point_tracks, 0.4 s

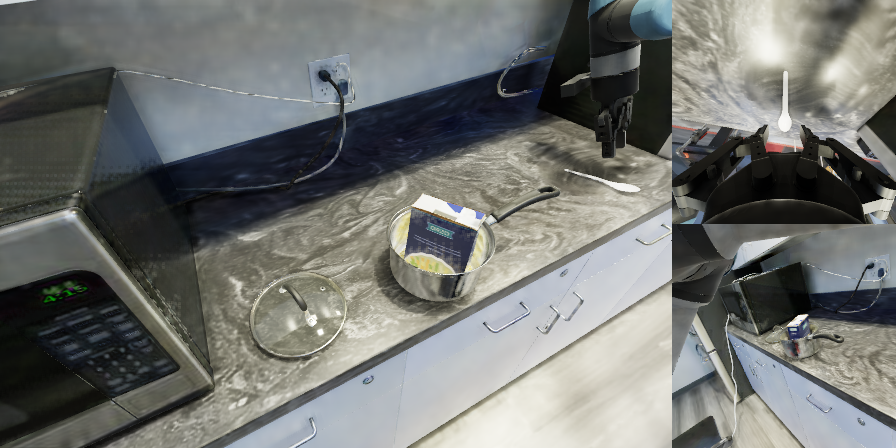R 609 -171 712, 32 87 38, 76 -47 44, 50. Camera 492, -8 -74 -67
0: (613.9, 89.7, 0.667)
1: (607.6, 151.8, 0.697)
2: (619.9, 140.1, 0.728)

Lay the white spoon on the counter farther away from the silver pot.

done
